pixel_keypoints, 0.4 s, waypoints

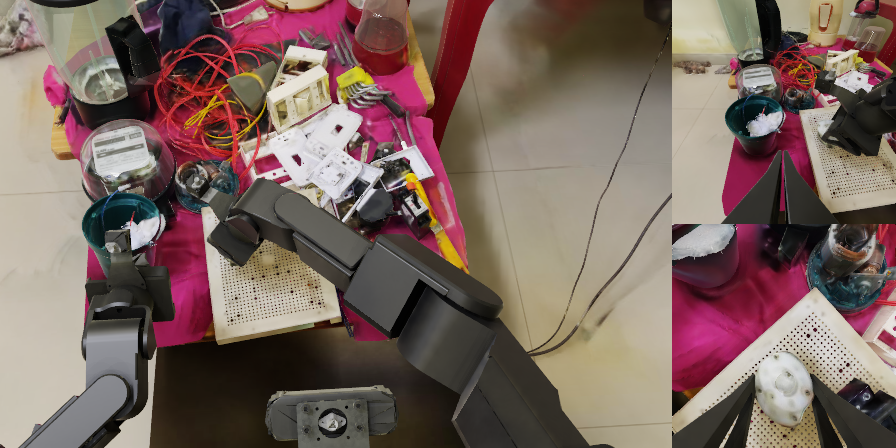R -160 25 1221, -33 28 90, 52 -74 43, 49. L -260 51 1046, -5 -52 85, 100 -5 3, 2. Camera 1094, 0 -57 -83

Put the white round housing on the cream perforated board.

R417494502394538509403519494 L292639500317556500297558500
